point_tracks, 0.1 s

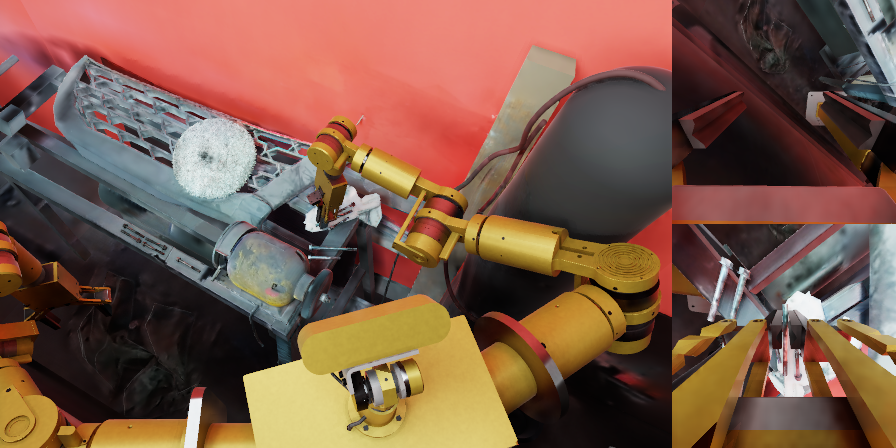R -37 -8 1419, -13 50 85, -42 -81 41, 7. L -532 202 1116, -1 49 87, 96 -23 14, 91. Camera 1255, 0 -51 -86
0: (327.5, 196.7, 1.317)
1: (324.2, 225.2, 1.414)
2: (320.1, 217.1, 1.425)
10: (59.6, 298.6, 1.012)
11: (111.8, 312.7, 1.124)
12: (57.9, 326.1, 1.109)

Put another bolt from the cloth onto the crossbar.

0: (330.2, 192.9, 1.288)
1: (325.7, 221.0, 1.387)
2: (322.6, 214.9, 1.395)
